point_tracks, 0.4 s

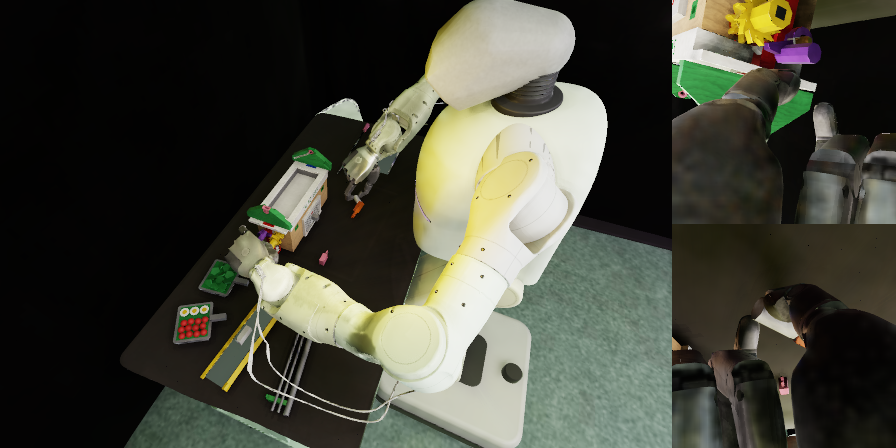R 66 -89 1147, -7 76 65, 96 -13 26, 13, tips -28 -86 195, -26 -104 195, -15 -76 100, 4 -80 92, 22 -87 79. L -206 43 905, -8 -8 99, -88 -47 -11, 22, tips -32 89 193, -31 117 192, -12 79 98, 5 80 91, 24 86 80. Camera 863, 0 -65 -76
0: (360.4, 165.1, 1.069)
1: (351.3, 197.5, 1.143)
2: (360.8, 196.4, 1.151)
3: (-0.028, -0.086, 0.195)
4: (-0.026, -0.104, 0.195)
5: (-0.015, -0.076, 0.100)
6: (0.004, -0.080, 0.092)
7: (0.022, -0.087, 0.079)
10: (248.6, 247.4, 0.785)
11: (248.8, 237.0, 0.902)
12: (263.6, 244.5, 0.907)
13: (-0.032, 0.089, 0.193)
14: (-0.031, 0.117, 0.192)
15: (-0.012, 0.079, 0.098)
16: (0.005, 0.080, 0.091)
17: (0.024, 0.086, 0.080)

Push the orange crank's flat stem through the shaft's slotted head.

0: (368.3, 185.3, 1.018)
1: (362.8, 220.1, 1.084)
2: (366.1, 217.1, 1.097)
10: (248.6, 247.6, 0.785)
11: (248.4, 236.9, 0.902)
12: (263.8, 244.8, 0.907)
14: (-0.031, 0.116, 0.192)
